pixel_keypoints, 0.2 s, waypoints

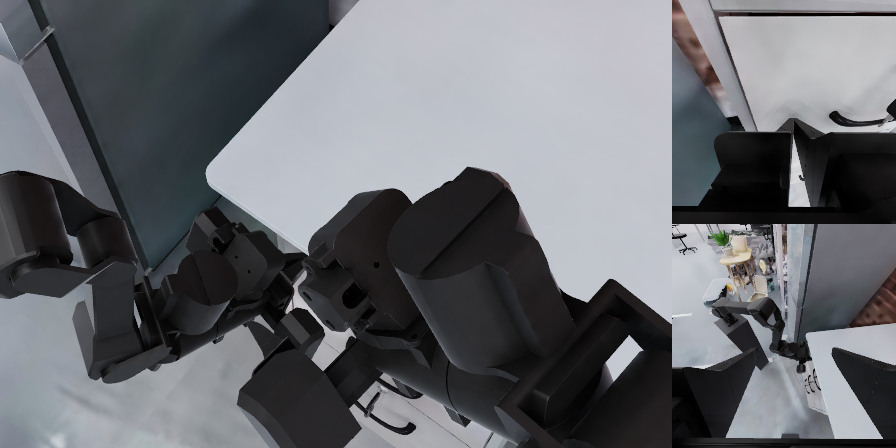R -10 34 615, -59 -23 78, 69 -65 33, 86. L -35 40 1135, 70 -36 62, 64 70 -32, 0. Camera 866, 0 -43 -91

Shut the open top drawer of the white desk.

L384619501474562501463543501
